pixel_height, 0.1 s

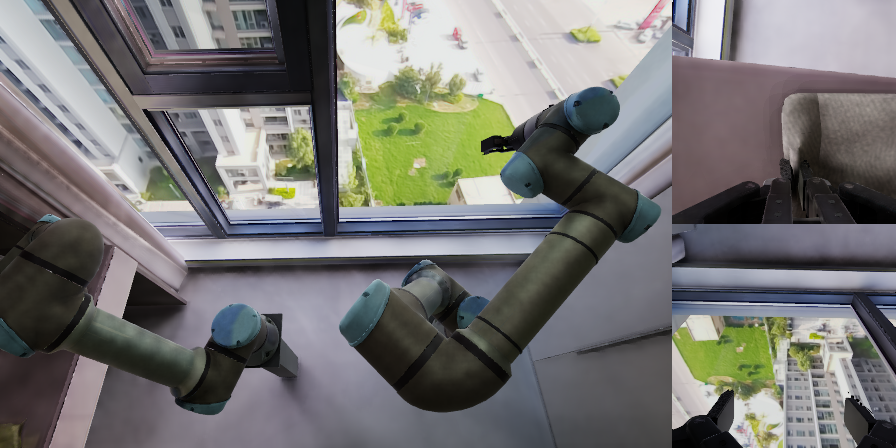R 414 659 576, 1 87 49, -100 1 1, 88. L -936 1055 356, 0 100 10, 12 10 -99, 9. Camera 1106, -1 87 49, 100 2 0

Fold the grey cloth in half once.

L057287054500500500491
